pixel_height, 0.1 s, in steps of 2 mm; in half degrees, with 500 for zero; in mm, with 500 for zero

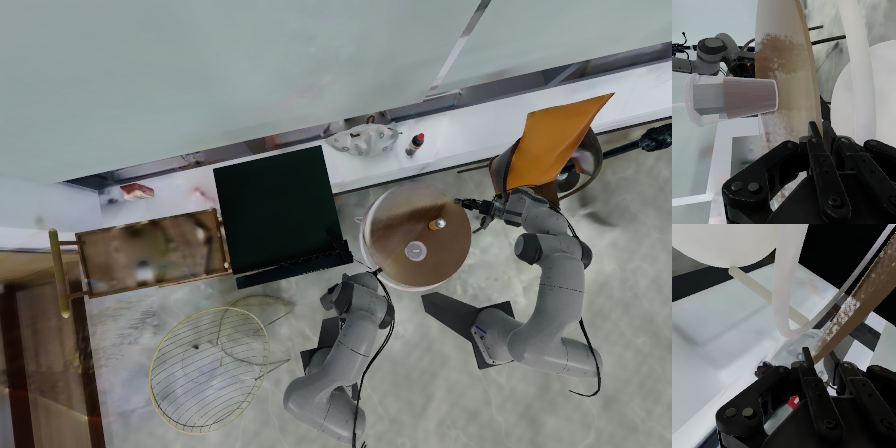R 642 1502 269, -87 39 31, -49 -78 -40, 19. L 232 1530 -94, 85 23 47, -19 97 -13, 9. Camera 2034, 0 100 10, 100 0 0

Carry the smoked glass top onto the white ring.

R456207261494497501481 L375272258502502501491
